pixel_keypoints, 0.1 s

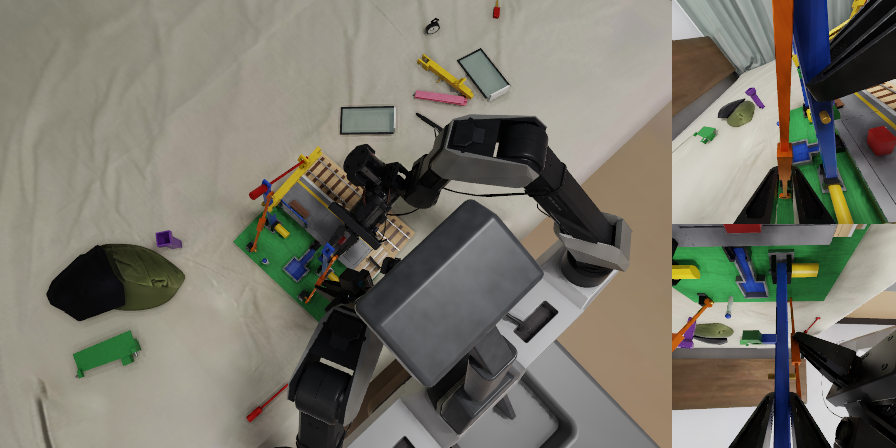R -12 59 894, -65 75 13, 73 66 -14, 12. L -27 124 942, -73 -20 65, 63 -58 52, 10. Camera 1060, 0 -21 -98

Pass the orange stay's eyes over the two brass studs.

R535475500490541499498552501 L532619501489586498483596503
